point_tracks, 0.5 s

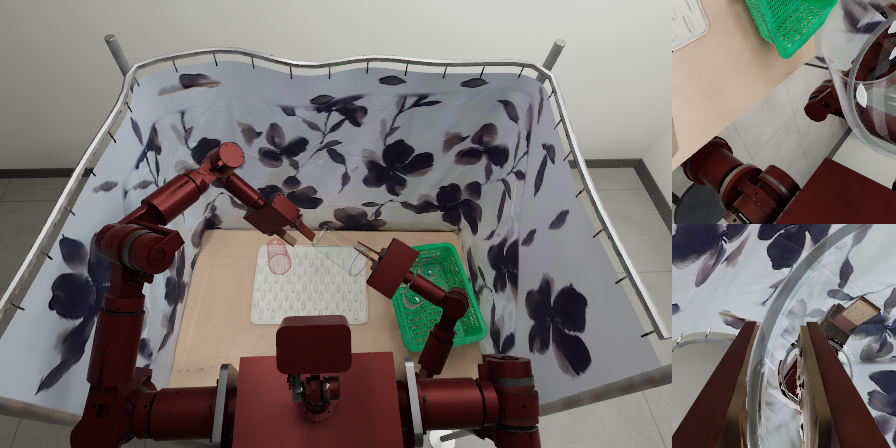R 66 62 1060, -82 -52 24, -52 85 7, 9. L -94 37 1046, 68 59 43, 65 -21 -73, 74. Camera 1338, 2 -53 -85
0: (399.0, 271.7, 1.030)
1: (363.4, 242.5, 1.059)
2: (357.7, 251.8, 1.061)
10: (266.4, 210.4, 0.994)
11: (311.3, 234.7, 1.011)
12: (290.6, 241.2, 1.080)

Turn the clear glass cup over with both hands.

0: (399.0, 271.8, 1.030)
1: (362.5, 244.1, 1.059)
2: (358.6, 250.4, 1.060)
10: (268.0, 202.9, 0.979)
11: (315.8, 223.1, 0.974)
12: (299.7, 234.0, 1.051)
